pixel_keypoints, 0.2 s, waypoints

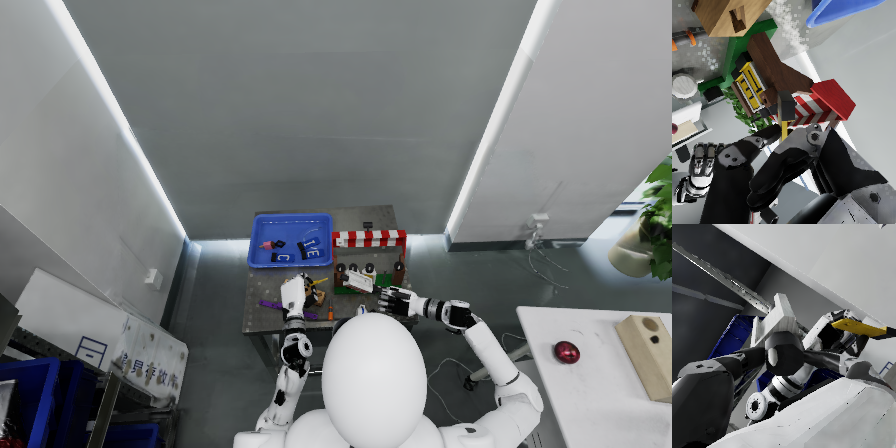R 114 194 1014, -91 -36 -23, -27 8 96, 28, tips -5 111 212, -5 156 204, -15 117 145, -33 120 143, -51 125 142. L -72 194 1096, 75 -31 59, -45 -89 10, 4, tips 85 111 174, 85 148 178, 74 120 126, 90 121 117, 107 125 111. Camera 1117, 0 -63 -78

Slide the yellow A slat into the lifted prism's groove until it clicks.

R572615500540597513537597487t500500500i500500500 L453613425476576446477582453
